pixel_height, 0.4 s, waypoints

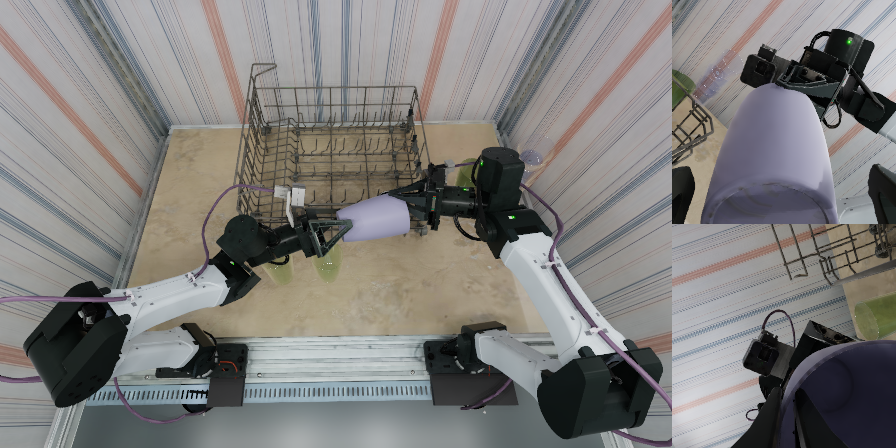R 108 538 367, -96 17 23, 9 94 -33, 8. L 7 559 328, 94 -12 32, 14 -71 -69, 90. Camera 845, -1 87 49, 100 1 0

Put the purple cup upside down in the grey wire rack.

R394196306500500499492 L344222278504495498501
